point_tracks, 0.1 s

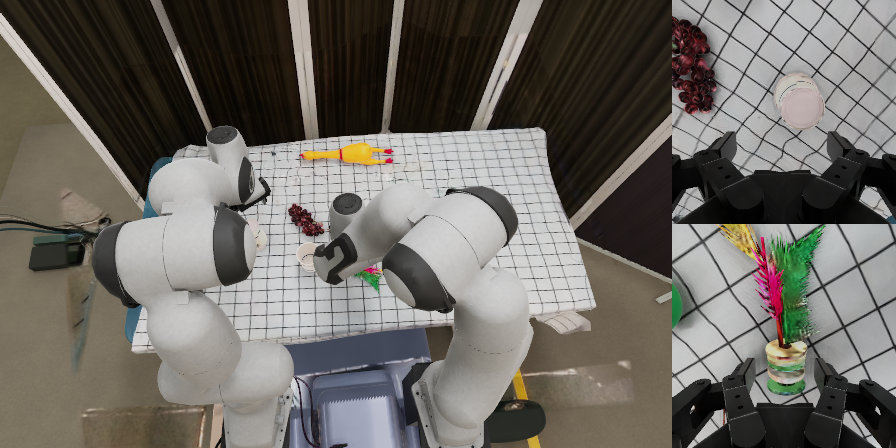R 31 110 1253, 1 48 87, -48 77 -42, 56. L -253 -42 1224, 1 49 87, -79 54 -29, 85. Camera 1184, -2 -49 -87
0: (346.6, 242.9, 1.148)
1: (352.0, 250.6, 1.269)
2: (340.2, 270.8, 1.237)
10: (241.6, 186.6, 1.119)
11: (234.9, 219.1, 1.209)
12: (265.1, 200.4, 1.239)

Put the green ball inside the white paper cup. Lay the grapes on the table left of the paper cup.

0: (347.4, 235.9, 1.107)
1: (353.6, 244.3, 1.228)
2: (340.8, 265.8, 1.196)
10: (249.7, 186.2, 1.123)
11: (242.4, 218.8, 1.213)
12: (272.4, 200.1, 1.243)
